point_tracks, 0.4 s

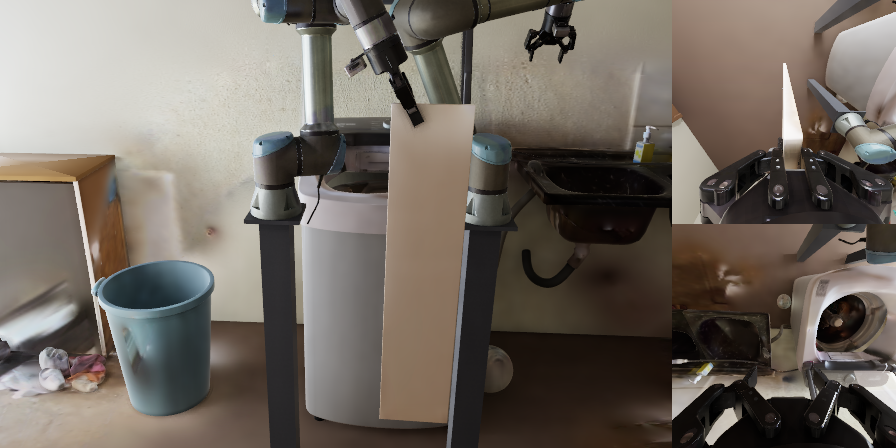R 674 -528 1865, 2 66 75, -100 -3 5, 88. L 168 -225 1214, 46 84 28, 9 -35 93, 21. Camera 600, 0 -93 -36
0: (554.4, 26.5, 1.775)
1: (561.5, 60.8, 1.862)
2: (527.6, 60.3, 1.868)
10: (391.3, 64.7, 1.181)
11: (415.7, 115.4, 1.233)
12: (416.5, 119.0, 1.195)

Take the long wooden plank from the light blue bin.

10: (392.1, 64.8, 1.180)
11: (416.8, 116.1, 1.224)
12: (417.3, 118.0, 1.206)
